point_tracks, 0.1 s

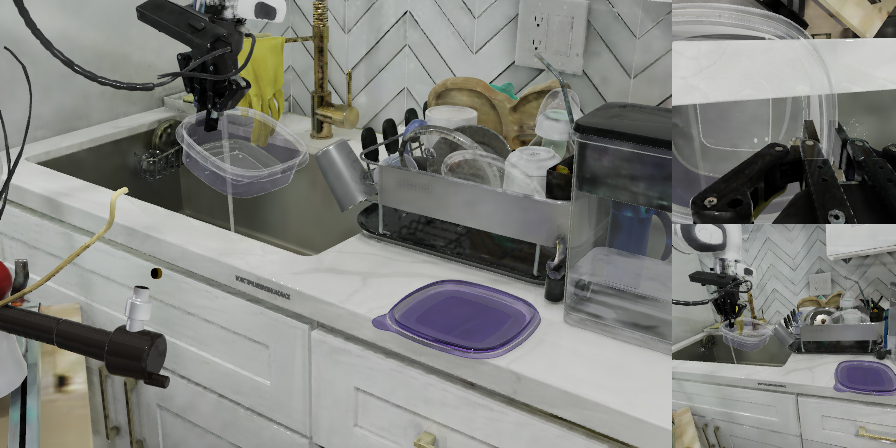R -189 -151 1354, -18 85 49, -74 -45 50, 16. Camera 557, 0 -92 -39
0: (216.8, 42.8, 1.295)
1: (215.3, 125.4, 1.345)
2: (199.0, 115.8, 1.363)

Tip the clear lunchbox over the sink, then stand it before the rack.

0: (220.3, 58.3, 1.280)
1: (225.8, 142.0, 1.325)
2: (215.9, 138.5, 1.336)
